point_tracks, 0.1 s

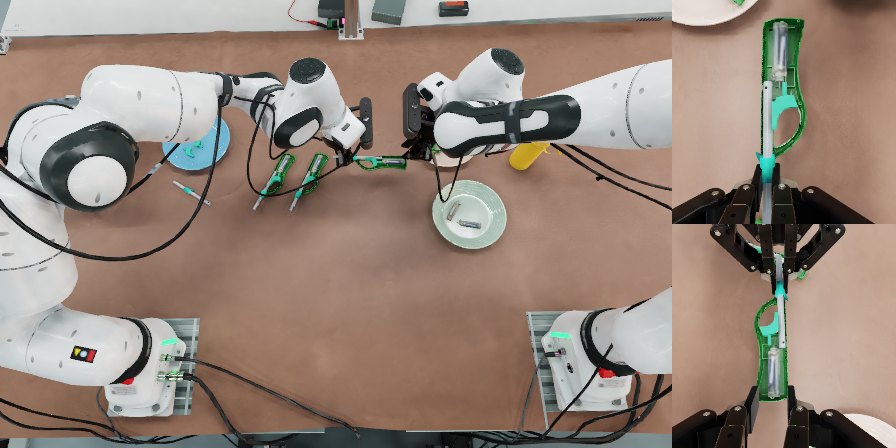R 182 -188 1024, -36 29 89, 4 -95 32, 30. L 34 -179 1078, 26 32 91, 0 94 -33, 12. Camera 1050, -2 -32 -95
0: (434.4, 126.7, 0.918)
1: (407.4, 159.0, 1.016)
2: (407.0, 141.8, 1.032)
10: (337.2, 134.2, 0.969)
11: (348.7, 162.8, 1.073)
12: (348.6, 152.3, 1.083)

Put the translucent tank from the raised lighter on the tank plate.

0: (433.9, 127.5, 0.919)
1: (407.1, 159.9, 1.017)
2: (406.7, 142.6, 1.034)
10: (337.1, 134.1, 0.969)
11: (348.6, 160.6, 1.075)
12: (348.5, 154.0, 1.082)
